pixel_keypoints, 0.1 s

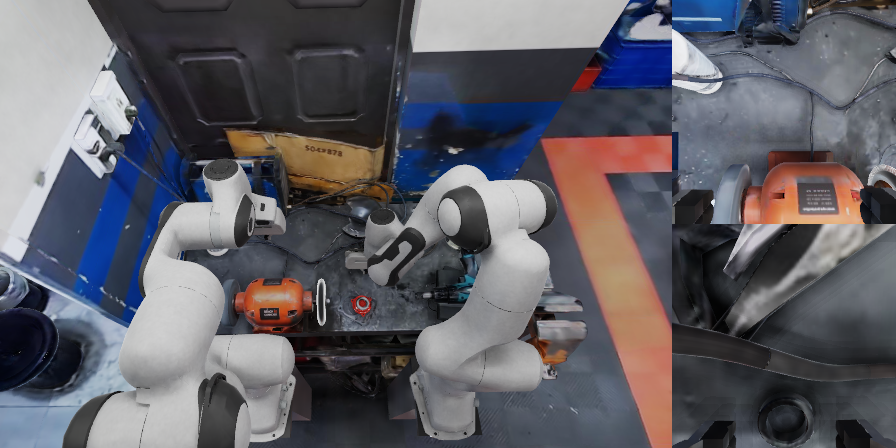R 132 158 1245, 1 63 77, 100 0 -2, 52. L -229 33 982, 0 51 86, 100 -1 0, 78. Camera 1181, -2 -50 -87

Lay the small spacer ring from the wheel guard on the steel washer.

R541538502526569503551569502
